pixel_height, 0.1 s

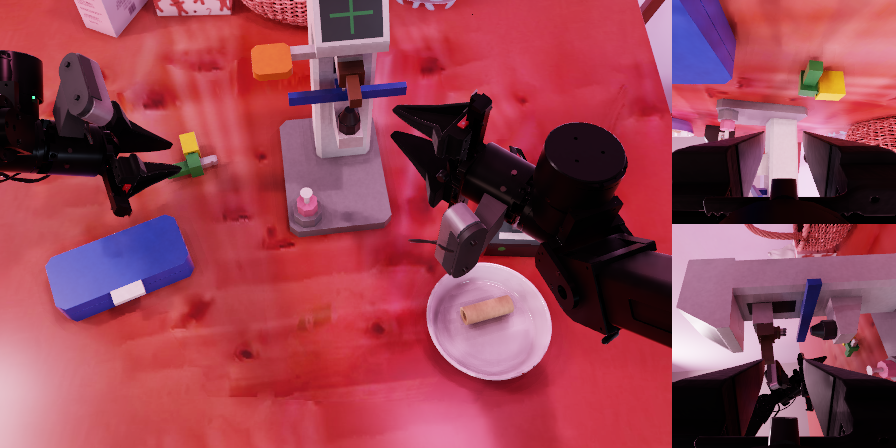R 68 511 395, -77 8 64, 3 100 -9, 36. L -200 626 435, 74 59 32, -40 0 92, 36. Camera 711, 0 88 48, 100 0 0

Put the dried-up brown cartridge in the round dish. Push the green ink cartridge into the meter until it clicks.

R395114214507497503501 L160162066500505508499
